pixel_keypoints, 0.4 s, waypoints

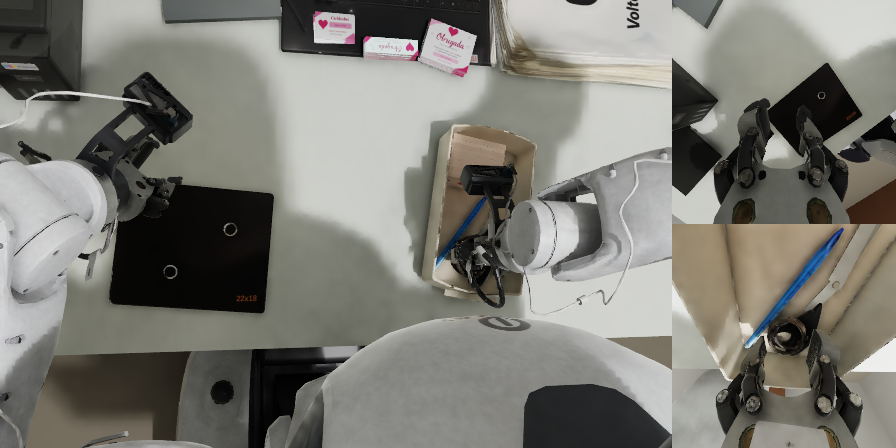R 214 51 884, -18 14 97, 98 0 18, 59. L -221 -66 701, 19 -27 95, 73 68 5, 34. Camera 861, 18 -15 -97

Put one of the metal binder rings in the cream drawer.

R712524404642539417691538417 L321450556368480552349432558
